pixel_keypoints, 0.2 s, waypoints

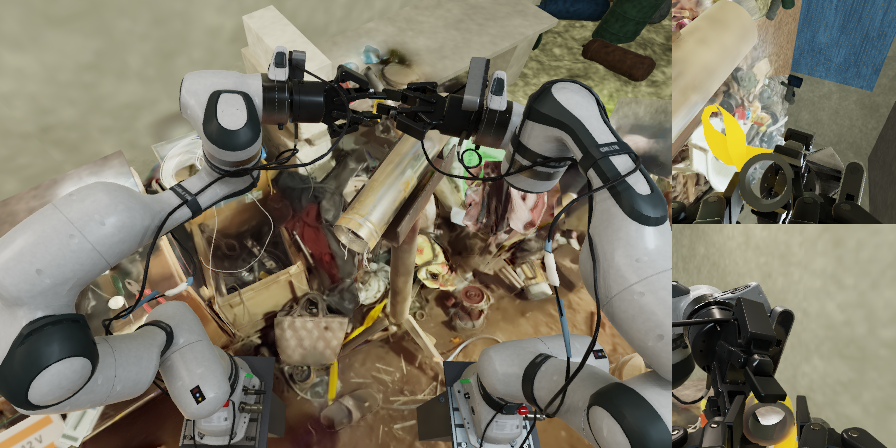R 95 -237 744, -96 -25 15, 29 -82 49, 40. L 81 -230 745, 96 -4 28, 16 -72 -67, 37. Camera 1195, 0 -51 -86

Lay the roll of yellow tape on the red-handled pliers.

R610337500547323513550313487 L482319500543317517540331484
